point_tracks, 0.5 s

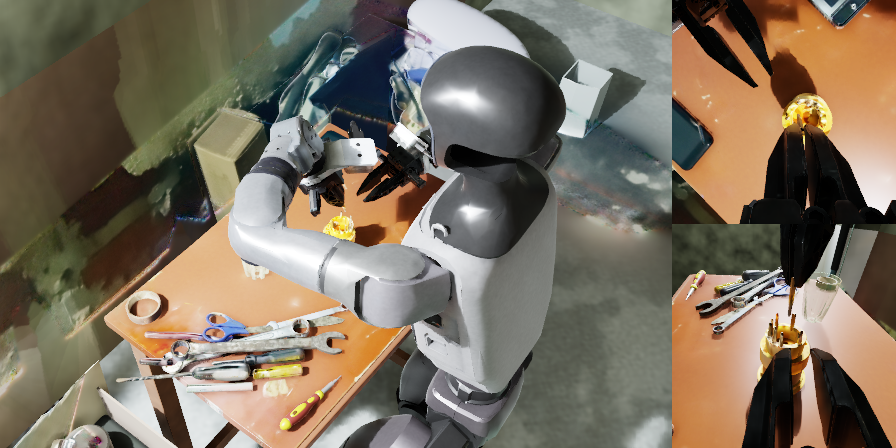R 47 -48 1319, -75 59 -29, -65 -63 41, 12. L 5 -37 1266, 38 48 79, 7 84 -54, 2. Camera 1049, -1 -66 -75
0: (420.3, 151.6, 1.354)
1: (372.4, 200.3, 1.312)
2: (358.9, 187.9, 1.325)
10: (307.4, 157.0, 1.171)
11: (340.1, 205.9, 1.260)
12: (339.0, 193.9, 1.272)

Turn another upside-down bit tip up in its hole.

0: (421.6, 152.7, 1.339)
1: (376.2, 201.9, 1.290)
2: (362.2, 187.9, 1.297)
10: (290.6, 192.4, 1.155)
11: (344.6, 213.0, 1.245)
12: (341.4, 201.1, 1.252)
